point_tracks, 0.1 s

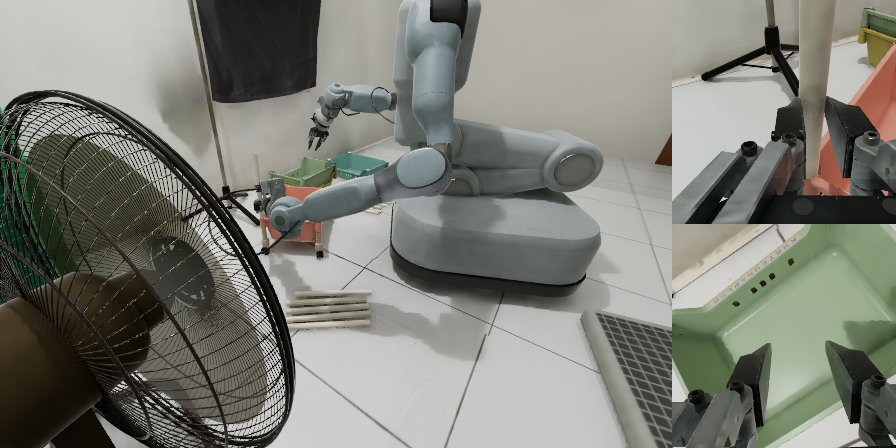R -118 -382 1467, -38 59 71, 87 -3 49, 36. L -262 -82 1008, -47 -20 86, 88 -22 43, 15. Camera 657, 0 -87 -50
0: (320.9, 128.8, 1.382)
1: (307.6, 147.8, 1.453)
2: (317.7, 149.0, 1.481)
10: (270.0, 205.5, 0.905)
11: (265.5, 199.6, 1.016)
12: (255.6, 201.4, 1.001)

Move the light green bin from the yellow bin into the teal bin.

0: (308.0, 134.1, 1.365)
1: (295.1, 153.7, 1.433)
2: (305.3, 153.6, 1.466)
10: (270.0, 205.5, 0.905)
11: (263.5, 200.0, 1.013)
12: (257.8, 201.1, 1.004)
